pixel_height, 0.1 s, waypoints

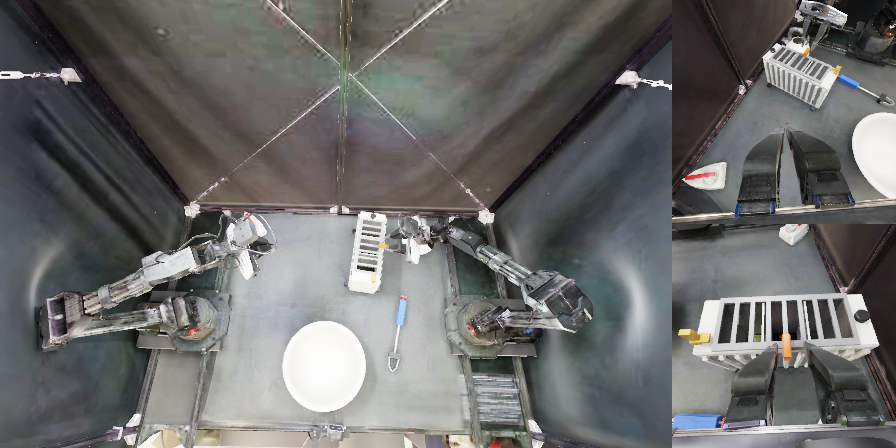R 182 963 398, -80 58 12, 15 0 99, 27. L -164 813 327, 73 57 39, 47 1 -89, 0. Camera 1135, 1 90 44, 100 -1 0

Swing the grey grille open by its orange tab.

R387246161499502498480 L273246321499500500500
